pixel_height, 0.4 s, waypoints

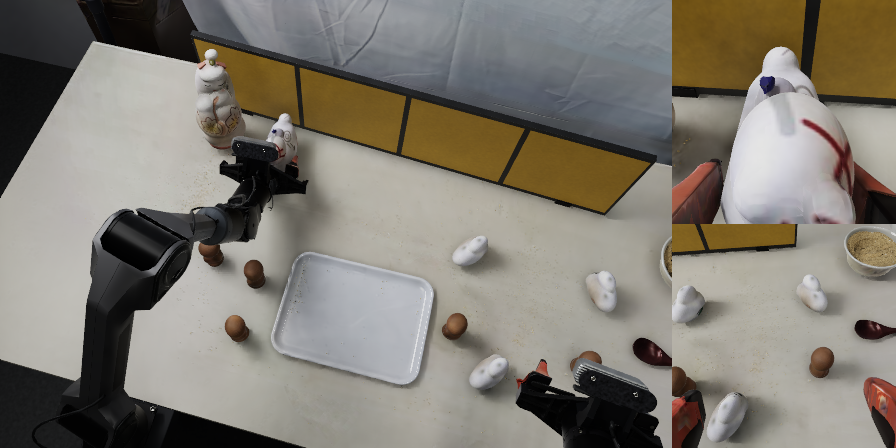R 317 758 132, 30 66 69, 93 -2 -38, 99. L -116 939 588, 21 47 85, 97 1 -25, 65. Camera 985, 0 90 43, 100 0 0

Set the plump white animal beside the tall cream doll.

R582384228500500500501 L278152057507500497493
